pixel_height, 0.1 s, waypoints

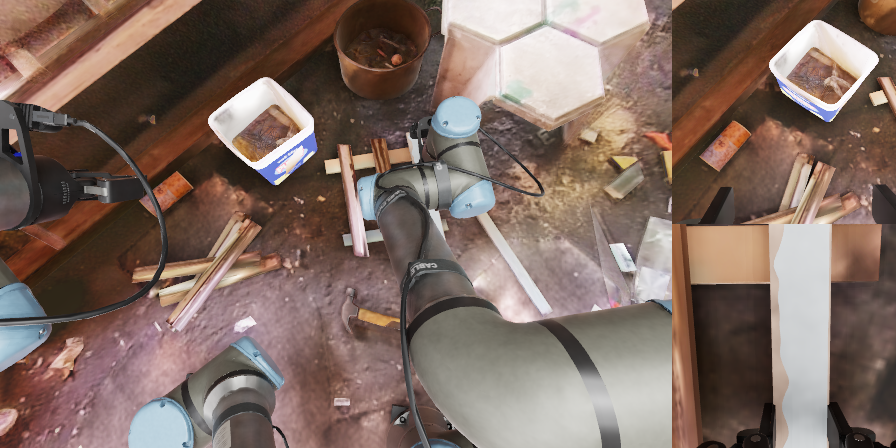R 161 882 342, 0 100 0, 99 0 14, 36. L -353 493 217, 8 88 46, 99 -2 -13, 87. Camera 914, -6 96 28, 100 7 0

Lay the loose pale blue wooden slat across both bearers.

R426189026500500500521
